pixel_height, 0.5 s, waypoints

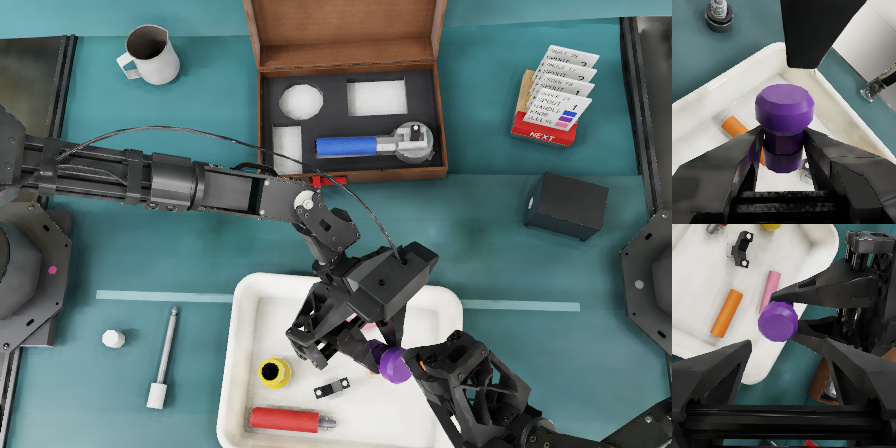R 76 599 24, -53 77 36, -44 -61 66, 56. L 38 667 54, 43 62 -65, -70 -23 -68, 27. Camera 792, -2 95 30, 100 2 0

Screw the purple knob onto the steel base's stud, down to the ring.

R427382193500500500501 L387359143499500496473
